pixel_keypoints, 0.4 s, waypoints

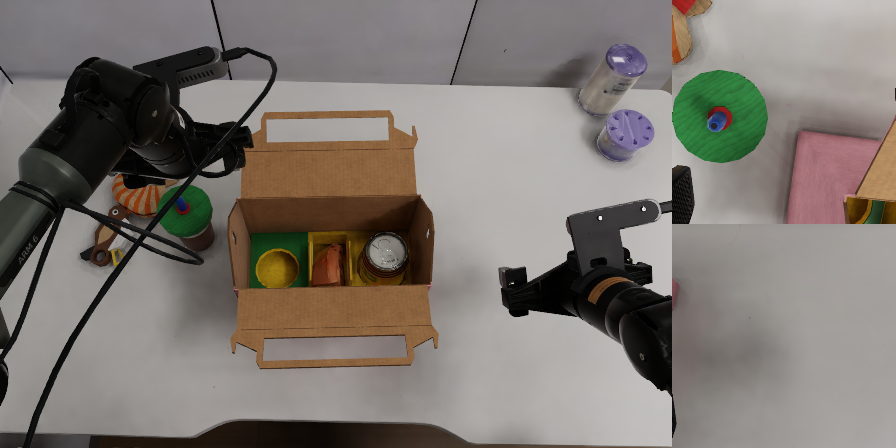R 255 54 715, -12 -18 98, 98 -19 9, 96. L -170 -69 718, 6 16 98, 98 -19 -2, 87. Camera 863, 1 -40 -91

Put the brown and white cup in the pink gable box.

R764611500661581500755552500 L314387589383435577295457562
